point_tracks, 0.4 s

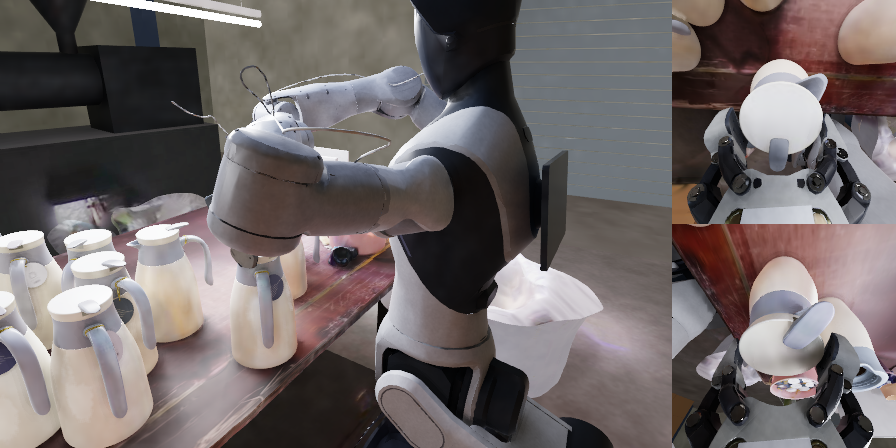R -154 -29 1097, -4 95 32, -73 -25 64, 97. L -158 63 852, -26 82 50, 50 -33 80, 97. Camera 596, 0 -93 -36
0: (277.1, 167.8, 1.058)
1: (292.2, 218.2, 1.059)
2: (263.8, 208.1, 1.134)
10: (269.3, 205.2, 0.791)
11: (276.1, 244.2, 0.898)
12: (239.0, 266.7, 0.805)

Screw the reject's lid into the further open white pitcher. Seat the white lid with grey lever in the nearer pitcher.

0: (277.6, 168.4, 1.057)
1: (285.2, 217.4, 1.068)
2: (270.5, 209.8, 1.124)
10: (269.8, 205.4, 0.793)
11: (269.4, 248.3, 0.882)
12: (246.6, 262.9, 0.821)
